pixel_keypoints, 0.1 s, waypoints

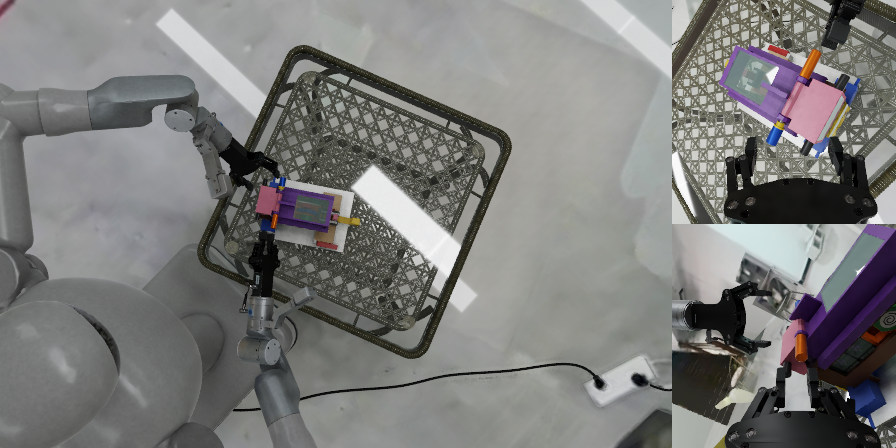R -161 35 1353, 6 -99 14, 49 15 86, 21. L -170 -103 1324, 52 50 69, -85 34 40, 69. Camera 1491, 0 -10 -99

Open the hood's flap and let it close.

R423597500423518503432522497 L387388508408448505440421504
